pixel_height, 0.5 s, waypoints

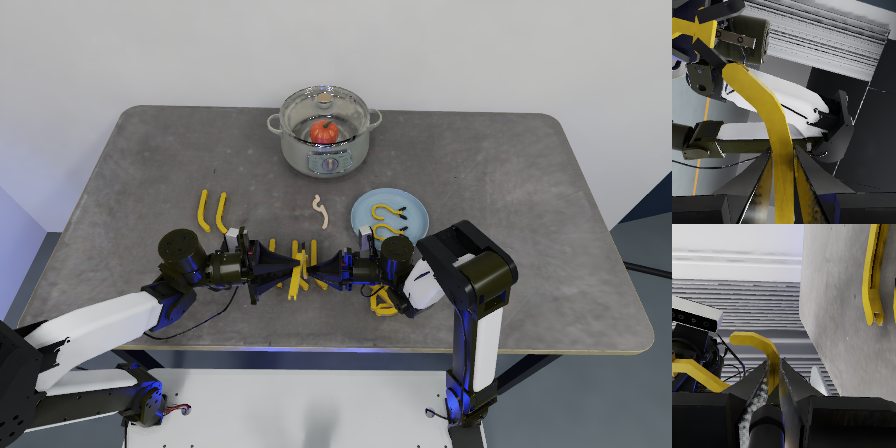R -39 745 398, -100 5 2, 5 100 -1, 6. L -63 618 338, 100 0 5, -2 -96 28, 12. Camera 852, 1 82 57, 100 -2 0

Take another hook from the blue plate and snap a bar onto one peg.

R311272108500500500494 L295268220500500500488
